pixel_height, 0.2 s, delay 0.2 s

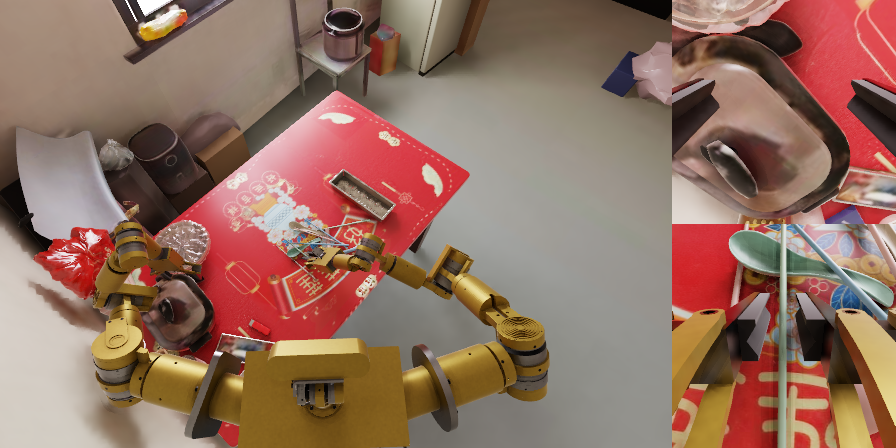R -123 1278 547, -50 77 40, 62 0 78, 21. L -536 1176 424, 0 100 3, 100 0 3, 91. Camera 1300, -1 88 48, 100 1 0

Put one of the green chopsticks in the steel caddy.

R308257022500500500479 L186278124
